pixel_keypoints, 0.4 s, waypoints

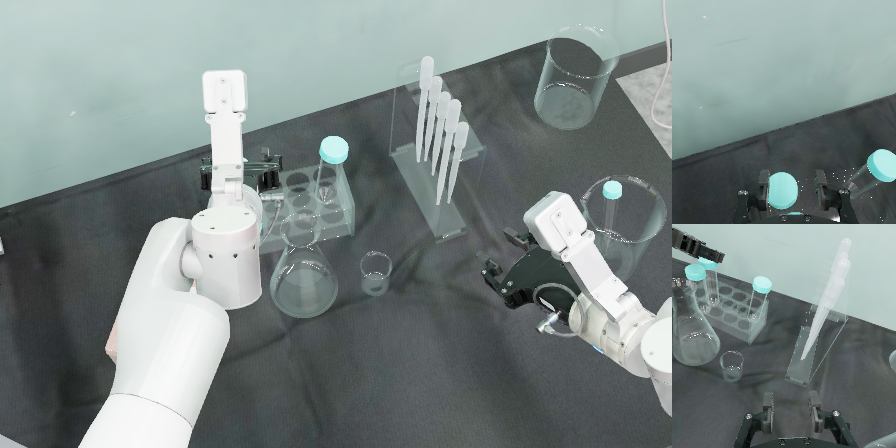R 182 30 1018, -50 -39 77, 76 -63 16, 34. L -109 -76 1099, -3 -43 90, 100 -4 2, 44. Camera 1048, 0 -52 -85

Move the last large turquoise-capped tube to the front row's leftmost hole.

R741616500646566500685515500 L484395503525384507471360512
